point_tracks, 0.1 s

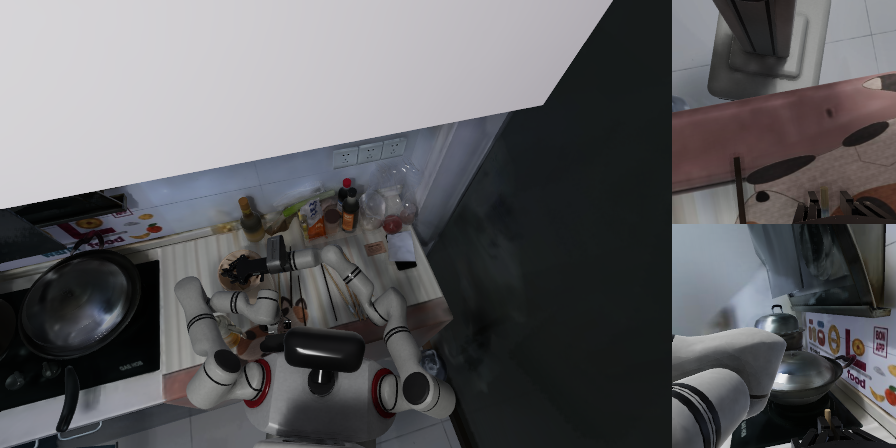R -328 144 1037, -98 18 10, -10 -84 54, 5. L -195 370 1213, -3 48 88, -100 7 -7, 26. Camera 1251, 2 -51 -86
0: (264.1, 265.9, 1.024)
1: (225.2, 276.4, 1.030)
2: (225.8, 268.8, 1.043)
10: (275.8, 322.2, 1.108)
11: (273.3, 330.8, 1.212)
12: (286.7, 329.6, 1.215)

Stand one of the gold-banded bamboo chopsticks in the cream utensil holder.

0: (264.9, 265.1, 1.026)
1: (225.9, 274.6, 1.033)
2: (226.5, 268.5, 1.043)
10: (276.4, 322.3, 1.109)
11: (274.2, 330.9, 1.213)
12: (287.4, 329.7, 1.216)
